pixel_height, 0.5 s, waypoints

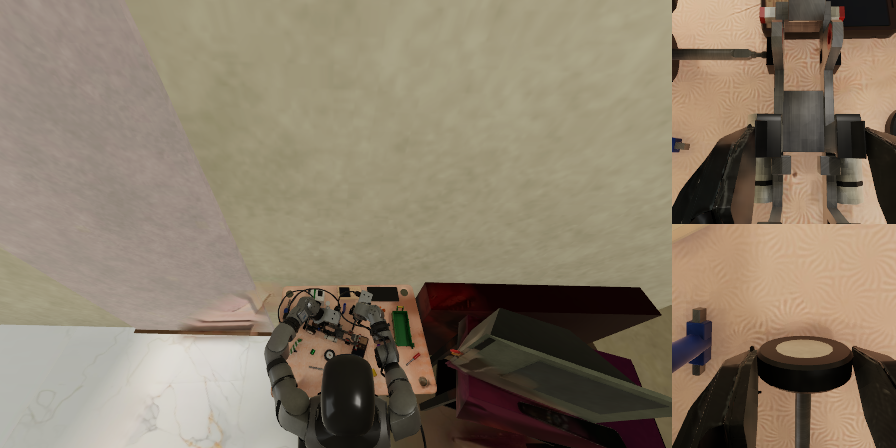R 119 1113 427, -1 96 28, 93 11 -36, 44. L 20 1074 356, 61 76 -24, -36 0 -93, 50. Camera 1145, 2 77 64, 100 -2 0

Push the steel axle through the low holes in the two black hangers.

R356318031499500502456 L335328071500500500458
